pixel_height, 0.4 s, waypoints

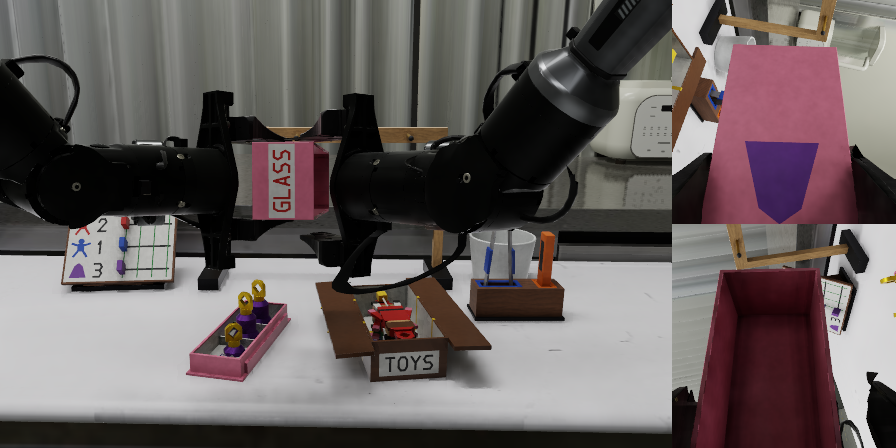R -21 113 586, -57 14 81, -1 98 -18, 88. L -57 111 597, 68 14 72, 0 -98 19, 65. Camera 323, 0 25 97, 100 0 0

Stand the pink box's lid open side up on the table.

R314182213500500501489 L278181212500500500496
